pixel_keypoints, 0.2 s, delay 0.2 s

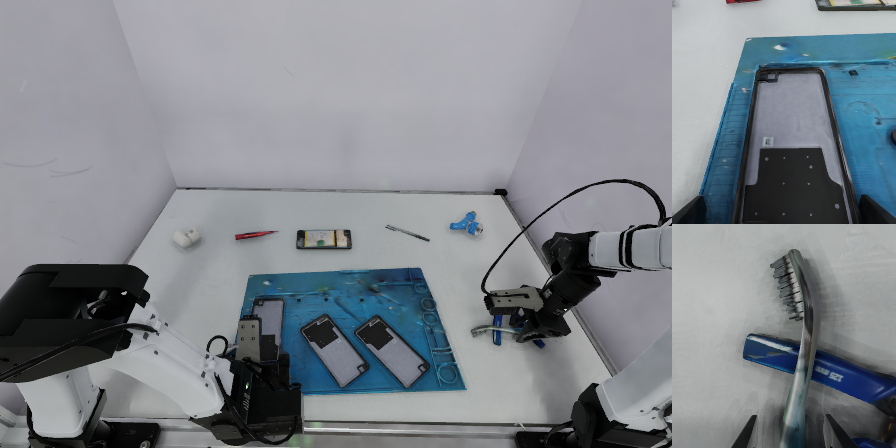R 394 230 714, -29 73 62, 4 -63 77, 39. L -159 263 675, -6 -22 97, 100 0 6, 92. Camera 656, 1 -76 -65

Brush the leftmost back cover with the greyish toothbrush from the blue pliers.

R735586434699663430686622444 L405729450454680456394672468
